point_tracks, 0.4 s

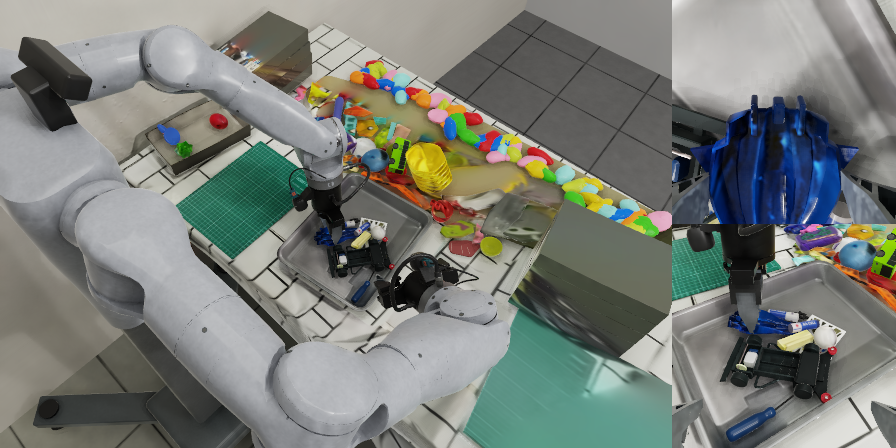R 117 86 987, -29 -27 92, 93 -30 21, 78. L -7 19 1224, 10 75 65, -37 -58 72, 58. Camera 1050, 0 -57 -82
0: (428.4, 295.8, 0.877)
1: (374.7, 278.8, 0.976)
2: (422.8, 262.0, 0.997)
10: (327.5, 190.9, 1.146)
11: (326.9, 222.3, 1.253)
12: (339.4, 242.5, 1.196)

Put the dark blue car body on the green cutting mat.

0: (428.4, 295.9, 0.877)
1: (374.7, 278.9, 0.976)
2: (422.8, 262.1, 0.997)
10: (329.2, 189.7, 1.142)
11: (329.1, 226.8, 1.233)
12: (335.3, 236.7, 1.206)
